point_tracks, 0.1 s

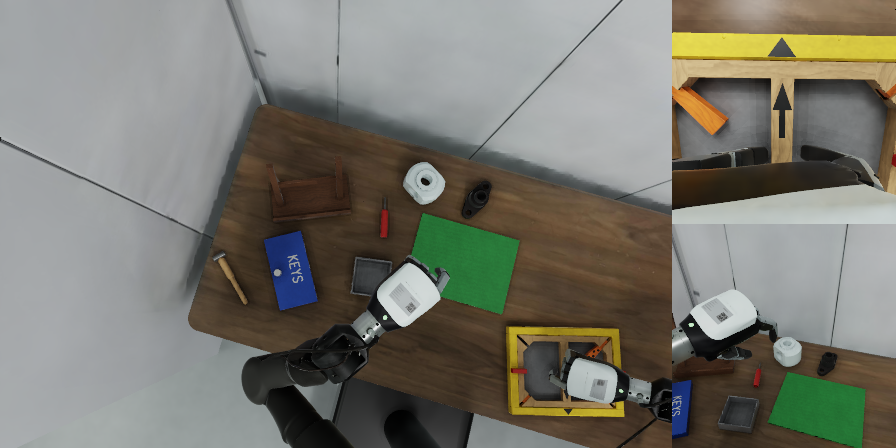R 531 343 1158, -1 22 97, -100 -1 -1, 29, tips -54 128 170, -51 175 167, -38 120 98, -57 127 97, -78 130 93. L 166 101 936, 38 -6 92, 84 -40 -37, 44, tips 64 119 172, 59 185 165, 42 123 105, 60 125 99, 80 126 100. Camera 1218, 0 -15 -99
0: (590.6, 375.4, 1.041)
1: (574.8, 371.8, 1.158)
2: (553.9, 371.7, 1.157)
3: (-0.054, 0.128, 0.170)
4: (-0.051, 0.175, 0.167)
5: (-0.038, 0.120, 0.098)
6: (-0.057, 0.127, 0.097)
7: (-0.078, 0.130, 0.093)
10: (408.1, 289.3, 0.826)
11: (439.7, 271.5, 0.924)
12: (408.8, 283.9, 0.948)
13: (0.064, 0.119, 0.172)
14: (0.059, 0.185, 0.165)
15: (0.042, 0.123, 0.105)
16: (0.060, 0.125, 0.099)
17: (0.080, 0.126, 0.100)

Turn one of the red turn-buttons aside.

0: (591.5, 375.2, 1.040)
1: (577.4, 372.1, 1.157)
2: (553.6, 371.9, 1.157)
10: (408.1, 289.4, 0.826)
11: (441.2, 271.0, 0.923)
12: (407.4, 284.5, 0.949)
